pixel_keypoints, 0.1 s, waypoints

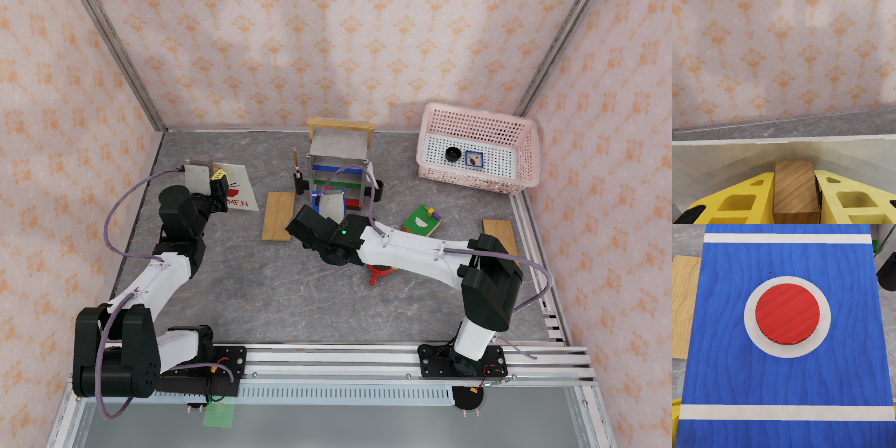R -13 9 892, -5 -22 97, 100 -7 3, 78. L -287 -118 889, 13 -77 63, 99 11 -6, 18. Camera 939, 1 -50 -86

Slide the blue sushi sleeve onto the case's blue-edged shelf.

R488498497476474499512479489 L361482499384426500376425499
